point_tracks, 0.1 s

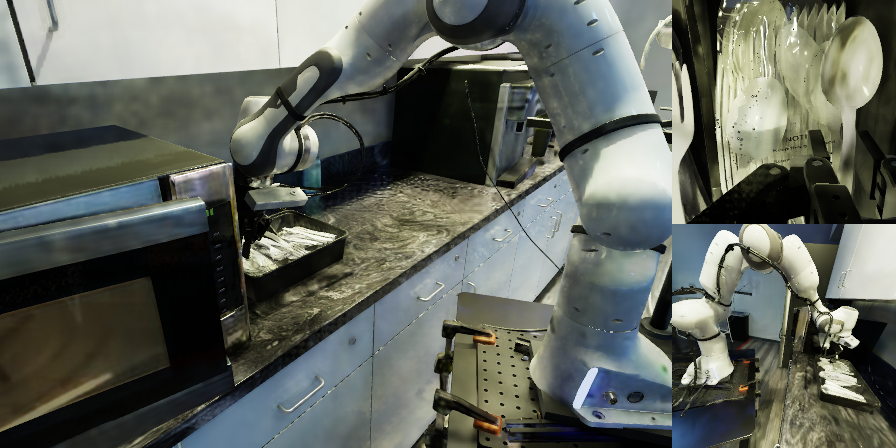R -214 67 928, -20 92 32, -67 11 -73, 21. Camera 509, -1 -91 -40
0: (247.8, 203.7, 0.890)
1: (248.4, 252.3, 0.943)
2: (233.1, 255.3, 0.914)

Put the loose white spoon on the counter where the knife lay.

0: (247.5, 203.9, 0.889)
1: (248.0, 252.4, 0.944)
2: (232.6, 255.5, 0.913)
